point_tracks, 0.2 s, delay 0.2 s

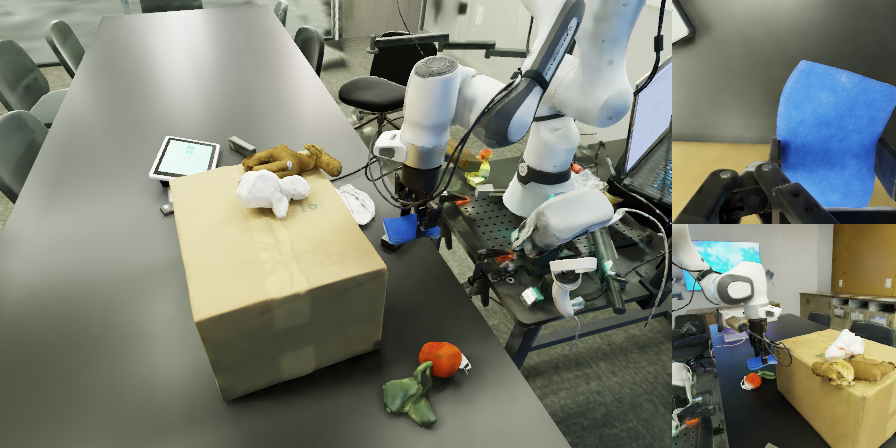R 164 1 929, 0 76 65, 40 60 -69, 62. Camera 845, 0 -77 -64
0: (420.1, 178.2, 0.851)
1: (403.2, 213.4, 0.958)
2: (423.0, 236.4, 0.901)

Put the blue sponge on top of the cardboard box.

0: (391.9, 145.8, 0.782)
1: (382.2, 194.0, 0.873)
2: (392.7, 205.5, 0.843)
